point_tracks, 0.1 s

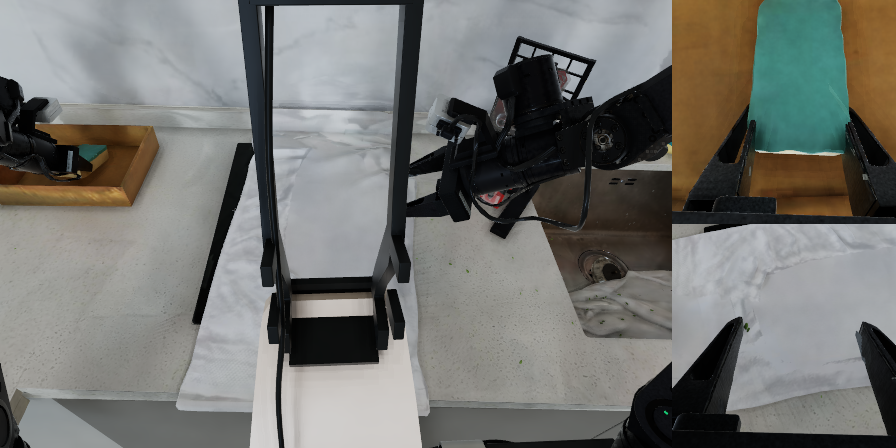R 92 -45 552, -80 18 57, 28 -72 63, 73. L -495 -109 796, 2 5 100, 100 5 -2, 48. Camera 579, 2 -65 -76
0: (500.7, 165.1, 0.484)
1: (399.6, 214.4, 0.522)
2: (412.4, 166.5, 0.581)
10: (25.0, 152.2, 0.676)
11: (90.6, 167.0, 0.795)
12: (55.2, 165.3, 0.797)

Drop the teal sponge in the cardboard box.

0: (500.6, 164.9, 0.483)
1: (399.5, 214.6, 0.522)
2: (412.4, 166.2, 0.581)
10: (24.9, 151.5, 0.676)
11: (98.0, 166.7, 0.795)
12: (47.3, 164.5, 0.797)
